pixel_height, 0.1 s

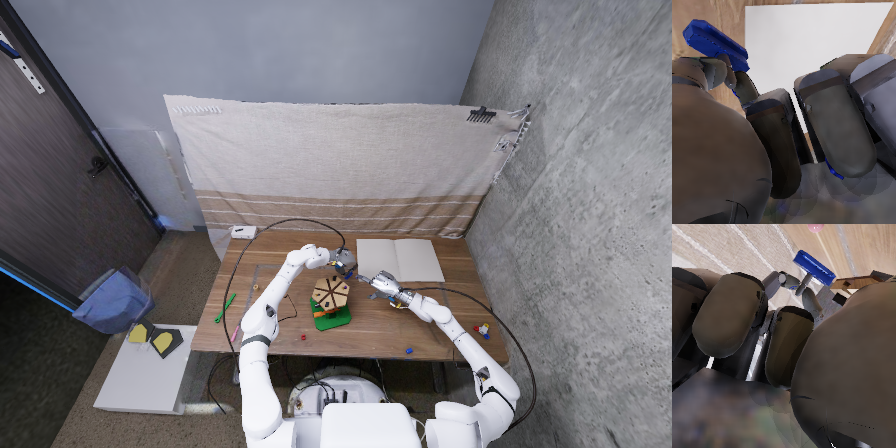R 149 1109 623, -58 75 33, 44 62 -64, 92, tips -25 -114 238, -28 -219 239, 4 -138 136, 28 -137 128, 36 -151 114. L 79 1112 692, 0 100 2, 69 -2 73, 5, tips -48 160 216, -47 171 217, -24 140 124, -1 144 121, 16 150 113. Camera 1317, 1 74 67, 100 -1 0

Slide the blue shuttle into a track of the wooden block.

R365286209500500500502t500500500i500501500m500500500r500500500l500500500 L349274202500500500495i500500500
